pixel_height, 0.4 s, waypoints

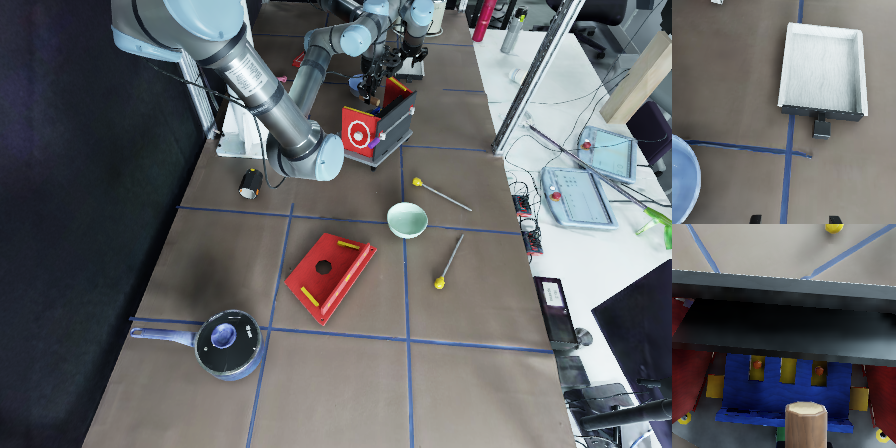R 129 802 1105, 3 100 -1, -59 1 -81, 26. L 302 850 1400, 3 90 43, 100 -3 1, 47. Camera 1024, 1 82 57, 100 -1 0

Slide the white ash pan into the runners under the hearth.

R372105185501507499474 L409067146503503501499
